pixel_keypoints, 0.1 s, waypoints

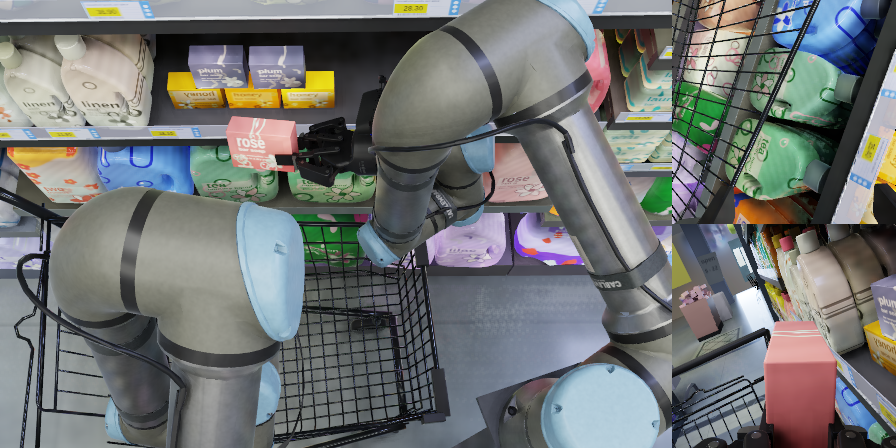R -80 -116 1177, -97 -2 24, 18 -74 65, 32. L -129 67 1176, -9 -47 88, -36 -81 -47, 87. Camera 920, -2 -36 -93

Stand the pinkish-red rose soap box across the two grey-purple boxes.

R533338480456331486460313463 L419627500405521499433604501
